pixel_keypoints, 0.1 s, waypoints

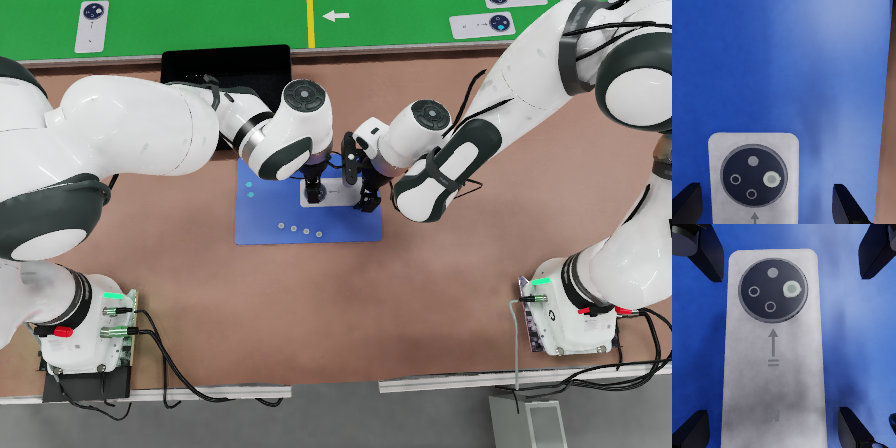R 49 -82 1099, -34 30 89, -5 -95 30, 90. L -52 -101 1075, 0 31 95, -4 -95 31, 90. Camera 1029, 0 -31 -95

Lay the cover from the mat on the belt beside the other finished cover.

R546410474525474476522410477 L476404500478408499479467501
